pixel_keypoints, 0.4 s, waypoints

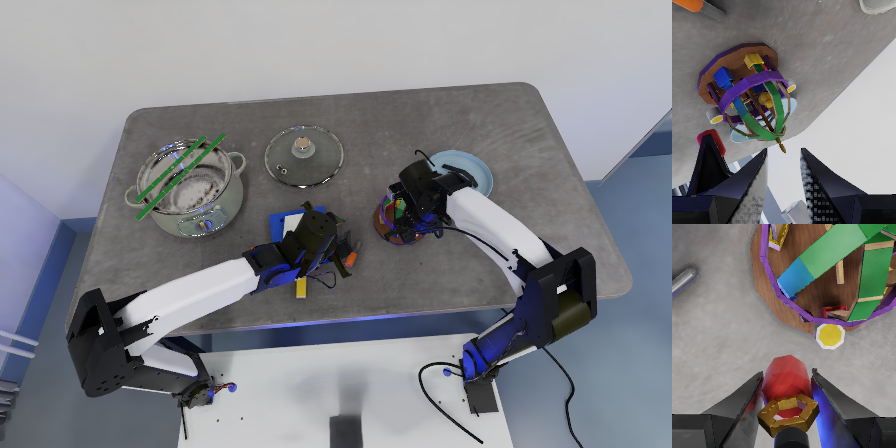R 177 23 886, -6 34 94, 91 -37 19, 27. L 18 7 799, 47 -30 83, -47 -88 -5, 20. Camera 891, -2 -50 -87

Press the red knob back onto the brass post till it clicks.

R591400451573443460580439453 L480535500505494500512515500
